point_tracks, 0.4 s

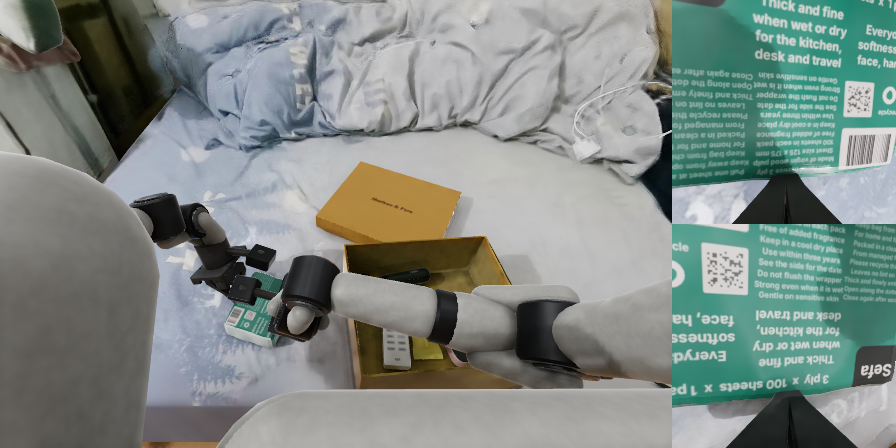R -87 170 629, -23 39 89, 24 -86 44, 0. L -194 147 649, 23 88 42, -21 47 -86, 0. Base. Camera 602, 0 -70 -72
0: (298.5, 302.7, 0.522)
1: (288.5, 319.1, 0.625)
2: (291.7, 308.7, 0.634)
10: (213.1, 247.1, 0.598)
11: (234.3, 302.5, 0.640)
12: (239.1, 295.7, 0.657)
base: (0.000, 0.000, 0.000)

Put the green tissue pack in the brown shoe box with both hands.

0: (294.5, 302.5, 0.520)
1: (283.8, 319.2, 0.622)
2: (287.2, 308.8, 0.631)
10: (220.4, 248.5, 0.595)
11: (242.3, 303.9, 0.637)
12: (247.1, 297.0, 0.654)
base: (0.000, 0.000, -0.001)
